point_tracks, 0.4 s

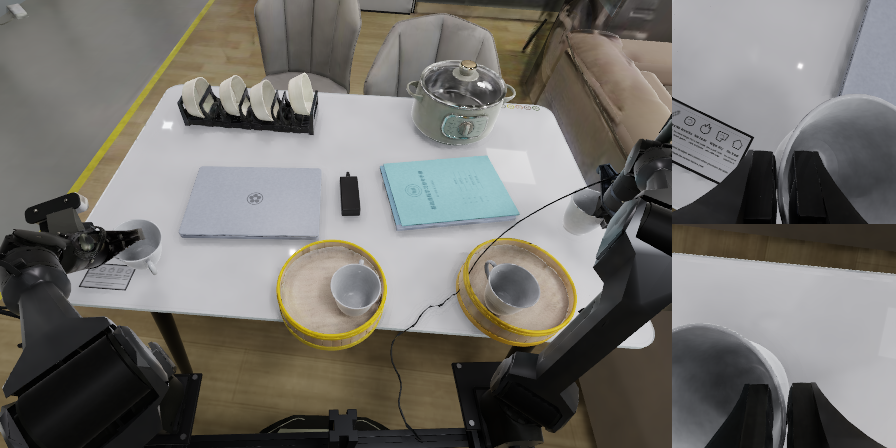R 554 -11 750, 30 39 87, 10 89 -43, 6. L -406 40 657, -13 -2 99, 94 -32 12, 5. Camera 695, 2 -60 -80
0: (627.7, 191.5, 0.646)
1: (601.7, 213.2, 0.756)
2: (607.1, 224.4, 0.745)
10: (72.6, 253.1, 0.538)
11: (118.6, 244.1, 0.658)
12: (104.5, 248.6, 0.655)

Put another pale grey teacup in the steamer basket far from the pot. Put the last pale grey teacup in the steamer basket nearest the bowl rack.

0: (646.2, 191.1, 0.562)
1: (610.2, 209.6, 0.676)
2: (617.0, 218.9, 0.669)
10: (123.3, 244.1, 0.512)
11: (175.2, 229.4, 0.629)
12: (164.2, 229.3, 0.631)
